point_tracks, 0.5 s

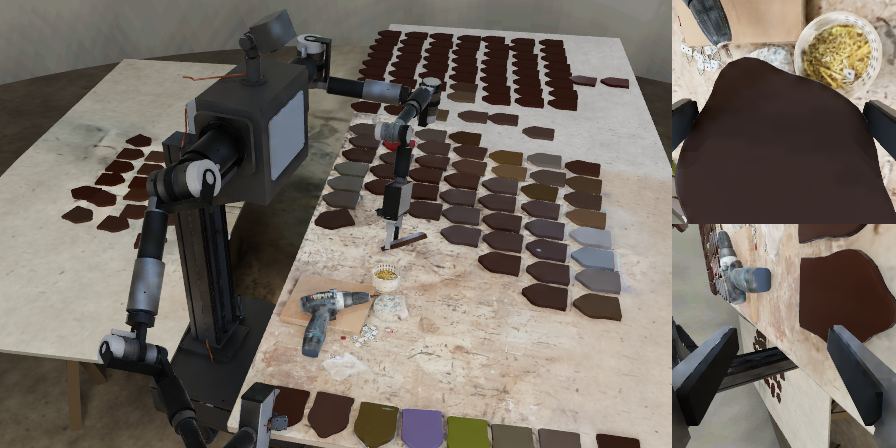R -134 390 1499, 23 -13 97, -12 98 15, 46. L 153 47 1893, -11 97 20, 31 -16 94, 82. Camera 1267, 0 -83 -56
0: (255.0, 427.0, 1.383)
1: (275.4, 390.0, 1.494)
2: (272.3, 418.5, 1.504)
10: (397.8, 198.1, 1.868)
11: (396.3, 237.8, 1.941)
12: (387.6, 244.7, 1.845)

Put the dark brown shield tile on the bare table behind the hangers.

0: (364.5, 362.5, 1.535)
1: (367.4, 332.3, 1.648)
2: (367.8, 358.5, 1.657)
10: (397.8, 197.5, 1.866)
11: (395.0, 238.2, 1.923)
12: (389.1, 243.0, 1.858)
